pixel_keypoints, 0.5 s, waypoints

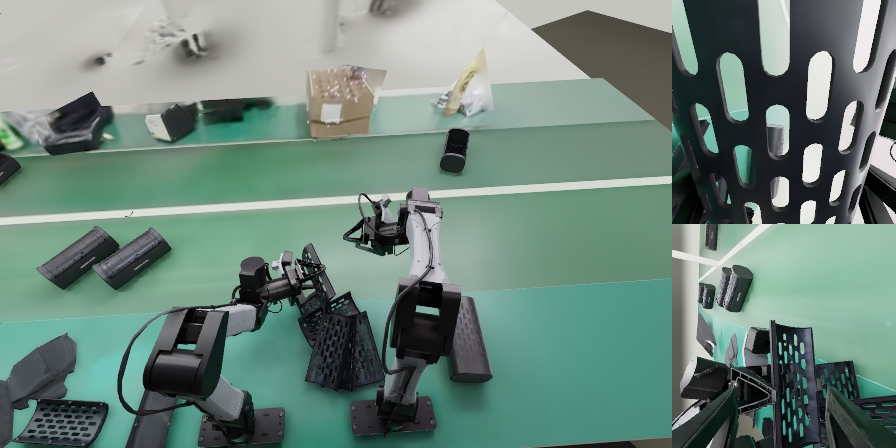R 47 42 816, -82 16 55, 56 41 72, 56. L -47 150 854, 92 -18 36, 13 -71 -69, 91. Camera 896, -3 -64 -77

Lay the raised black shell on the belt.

R552516530503513506513530504 L442576517486545492486573497
